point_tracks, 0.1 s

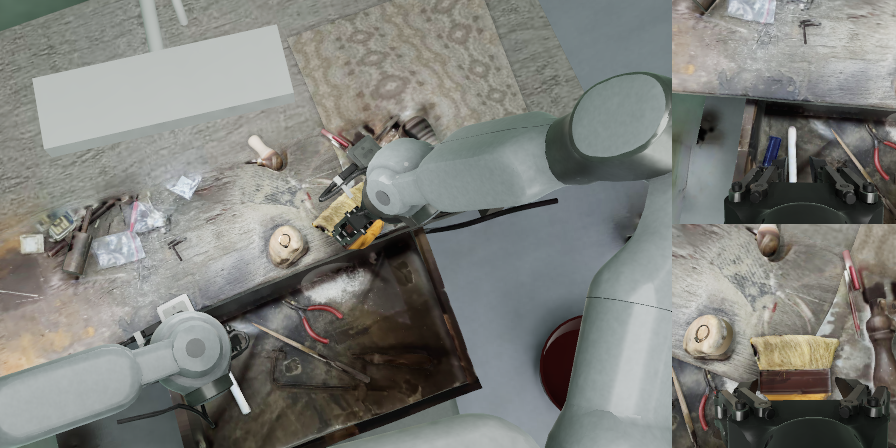R 39 -8 1343, -17 18 97, 72 -65 25, 89. L -185 187 1251, -9 11 99, 88 -47 13, 28. Camera 1330, 0 -25 -97
0: (376.7, 204.1, 1.227)
1: (335.8, 241.2, 1.330)
2: (384.2, 197.4, 1.357)
10: (207.2, 352.2, 1.132)
11: (226.7, 341.2, 1.254)
12: (198.3, 356.6, 1.248)

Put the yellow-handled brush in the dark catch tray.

0: (376.4, 204.0, 1.229)
1: (335.5, 241.0, 1.332)
2: (384.1, 197.1, 1.359)
10: (207.3, 352.4, 1.132)
11: (226.8, 341.3, 1.254)
12: (198.2, 356.8, 1.248)
